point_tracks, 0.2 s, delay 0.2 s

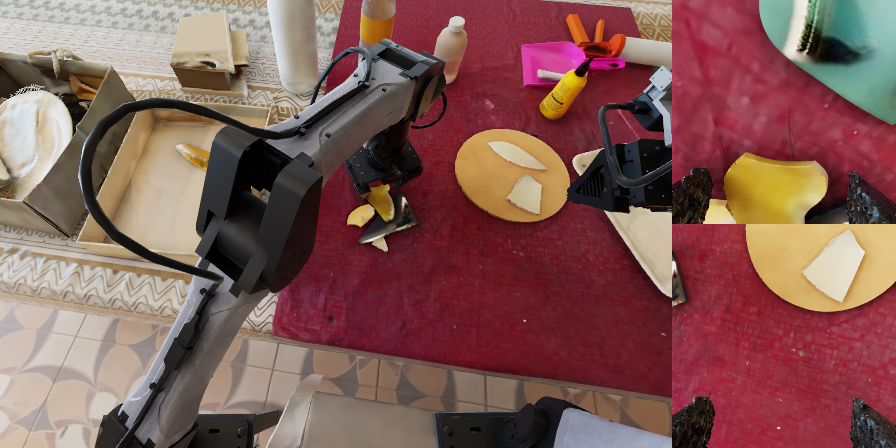R 321 -37 424, -19 13 97, 98 2 18, 67. L 78 -64 629, 1 45 89, 94 -32 15, 66. Camera 552, 0 -44 -90
0: (726.9, 164.4, 0.307)
1: (569.8, 192.5, 0.416)
2: (630.6, 194.9, 0.432)
10: (387.2, 144.5, 0.522)
11: (401.0, 181.1, 0.635)
12: (356.9, 195.5, 0.622)

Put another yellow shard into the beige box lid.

0: (726.8, 164.2, 0.307)
1: (569.7, 192.4, 0.416)
2: (630.6, 194.8, 0.432)
10: (385.4, 146.8, 0.527)
11: (397.5, 183.3, 0.641)
12: (356.1, 196.5, 0.628)
